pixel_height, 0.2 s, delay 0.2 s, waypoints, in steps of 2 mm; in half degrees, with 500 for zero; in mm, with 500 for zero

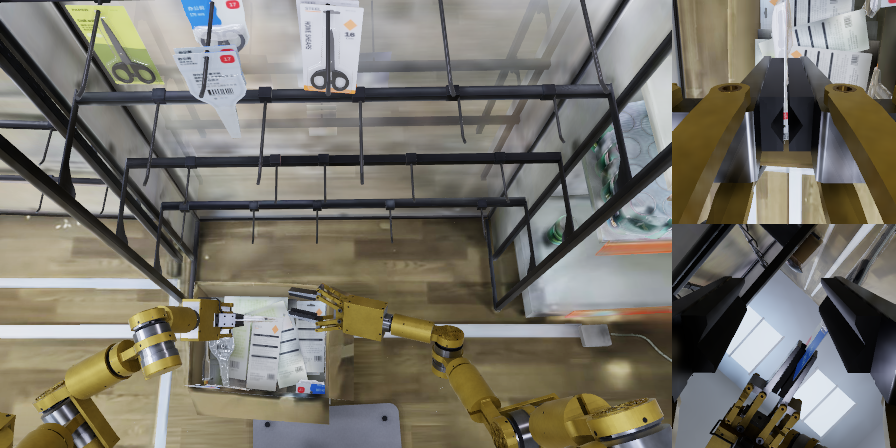R -117 1389 314, -95 20 25, -5 68 -74, 44. L -245 1356 264, 24 95 18, -1 19 -98, 2. Camera 1909, -1 94 35, 100 1 0

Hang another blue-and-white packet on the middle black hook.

R295301260499502500501 L243314271515501498498
